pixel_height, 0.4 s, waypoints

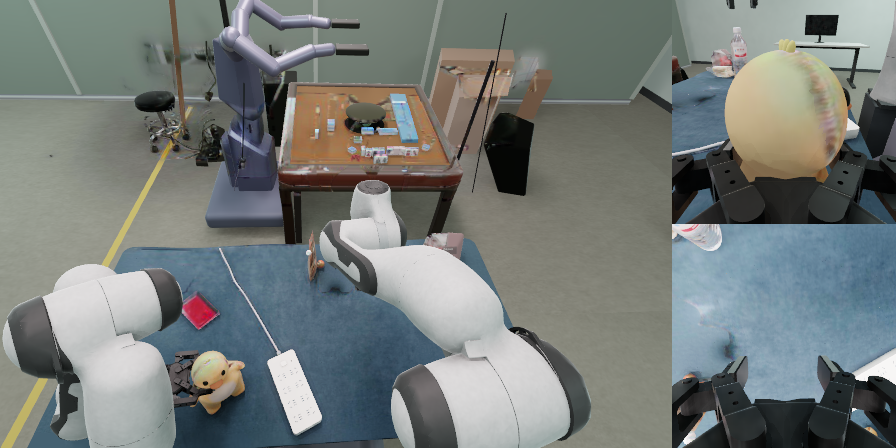R 98 799 583, 0 100 0, -11 0 -99, 62. L -302 954 363, 95 21 23, 23 -1 -97, 68. Camera 1081, 3 71 70, 100 -4 0

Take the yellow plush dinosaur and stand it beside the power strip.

R375269279500505499501 L212376114501501500461
